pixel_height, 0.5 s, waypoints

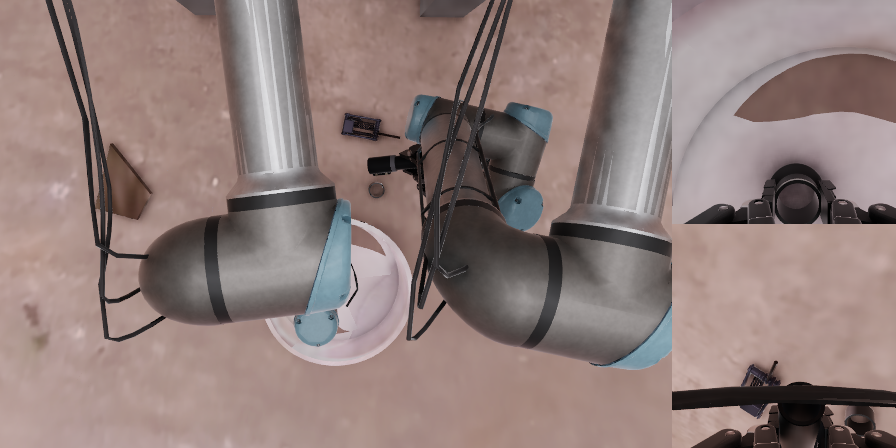R 155 1176 -91, -46 87 17, 24 31 -92, 29. L -28 1261 -351, -1 100 0, 99 1 16, 35. Camera 1282, 1 98 -18, 100 -1 0

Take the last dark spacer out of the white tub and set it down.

R375163033462544541471 L318277021500500500465
